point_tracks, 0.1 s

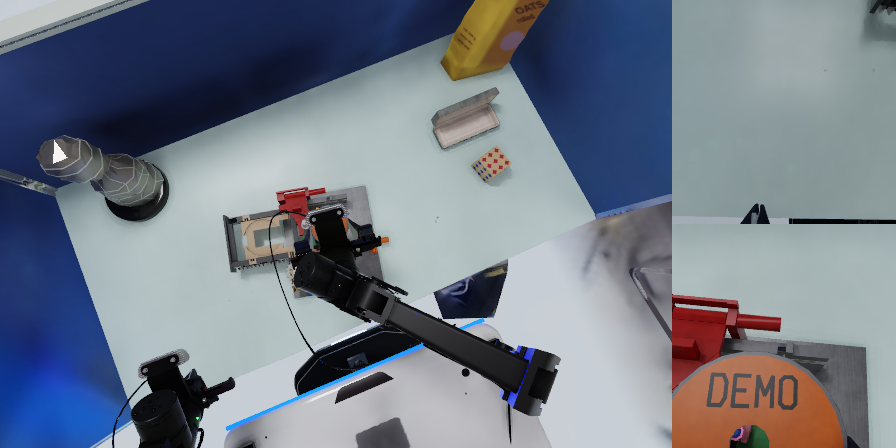R -12 9 804, -17 -57 80, 97 -23 4, 79. L -265 280 741, -17 -30 94, 93 -36 5, 0. Camera 968, 0 -15 -99
0: (340.7, 267.2, 0.707)
1: (306.0, 234.0, 0.802)
2: (353.8, 222.6, 0.806)
10: (180.9, 424.2, 0.628)
11: (198.7, 372.6, 0.741)
12: (188.5, 376.7, 0.740)

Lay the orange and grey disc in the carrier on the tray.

0: (321.2, 275.9, 0.700)
1: (300.6, 237.4, 0.796)
2: (329.5, 231.7, 0.797)
10: (180.9, 424.3, 0.628)
11: (198.7, 372.7, 0.741)
12: (188.5, 376.8, 0.740)
